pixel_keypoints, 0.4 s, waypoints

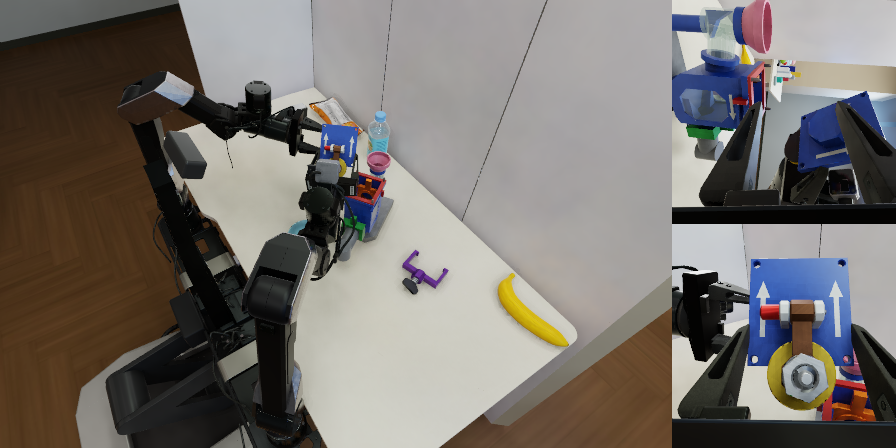R 2 -147 872, 16 -89 44, 99 13 -10, 80. L -27 -200 949, 96 27 -5, 14 -64 -75, 58. Camera 831, 0 -64 -77

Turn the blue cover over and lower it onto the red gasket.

R492471500488399498514403502 L443368504489352485487406464
